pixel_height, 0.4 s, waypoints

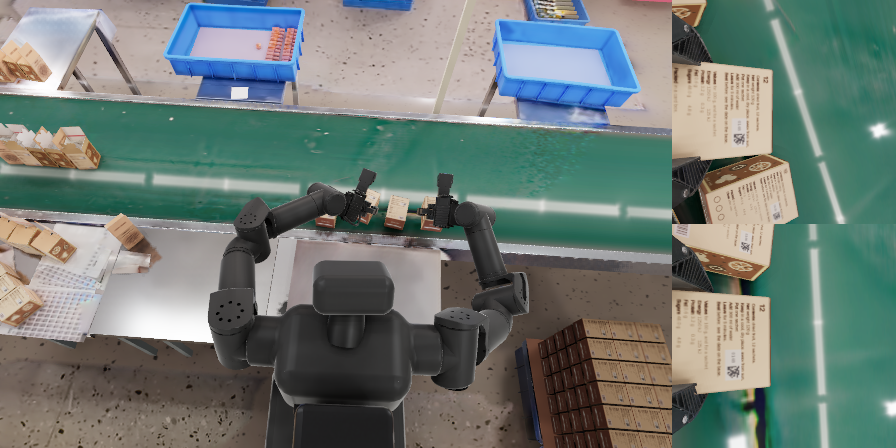R 374 1239 746, 7 87 49, 99 0 -13, 69. L 124 1235 779, 26 81 53, 90 0 -44, 68. Camera 1343, 1 87 49, 100 -1 0

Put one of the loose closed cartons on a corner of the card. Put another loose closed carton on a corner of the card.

R434225151500499500491 L355215158500492499490
